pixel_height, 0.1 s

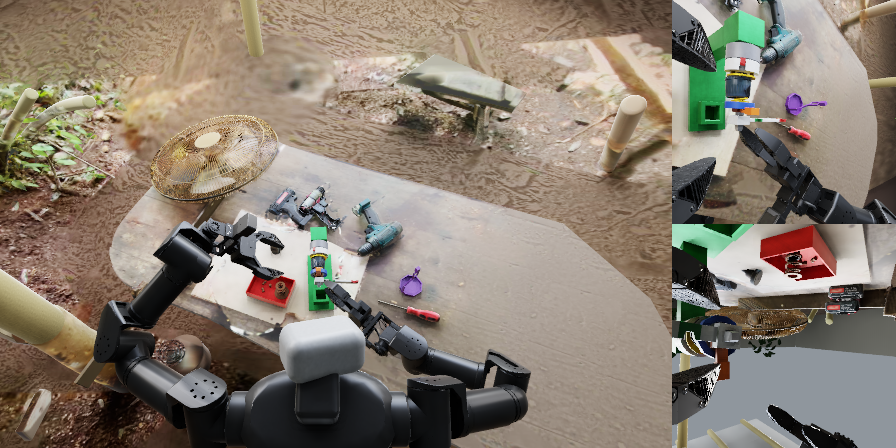R -7 1183 542, -75 -1 66, -2 -100 -4, 56. L -133 1060 567, 76 64 5, 7 0 -100, 84. Camera 1357, 2 83 55, 100 -2 0

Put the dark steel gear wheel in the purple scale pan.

R328288174500500500501 L284261297500500500501
